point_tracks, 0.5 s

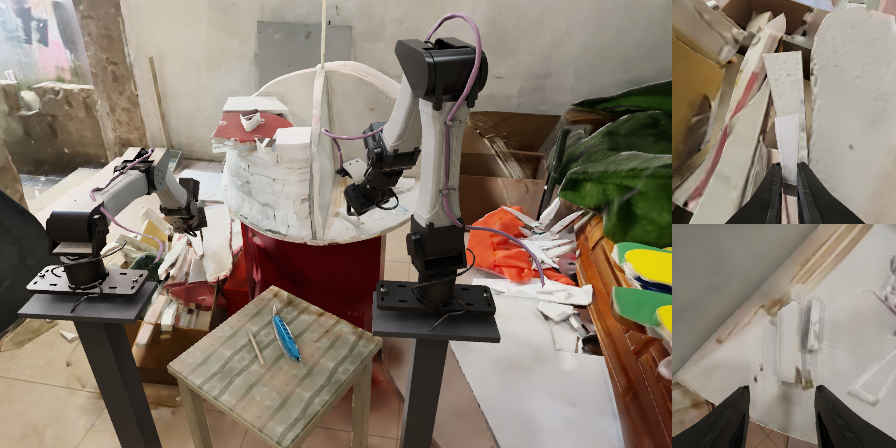R 50 -37 1117, -31 41 86, 80 -37 47, 36. L -473 6 1540, -23 22 95, 94 -19 27, 8. Camera 1158, 0 -85 -52
0: (376.9, 183.9, 1.014)
1: (347.9, 212.6, 1.104)
2: (366.4, 204.1, 1.130)
10: (188.1, 217.3, 1.426)
11: (195.2, 225.0, 1.544)
12: (186.3, 226.7, 1.536)

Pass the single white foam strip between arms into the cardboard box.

0: (376.4, 183.0, 1.023)
1: (347.7, 211.4, 1.113)
2: (366.6, 203.0, 1.139)
10: (189.2, 226.5, 1.432)
11: (193.7, 235.5, 1.546)
12: (187.4, 236.6, 1.540)
